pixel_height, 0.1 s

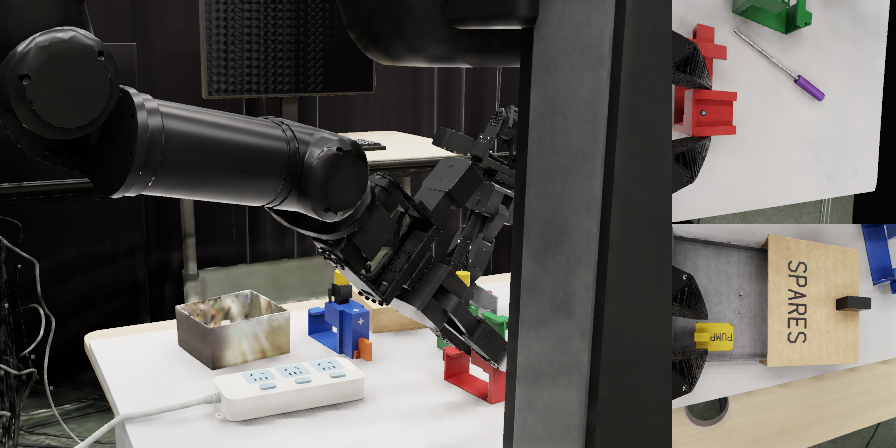R 184 367 1244, -41 90 -13, -29 0 96, 25. L 173 351 892, 61 69 38, 53 0 -85, 38. Camera 400, 0 21 98, 100 0 0

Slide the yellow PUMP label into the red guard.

R453286028501500500499 L489357049500500500462
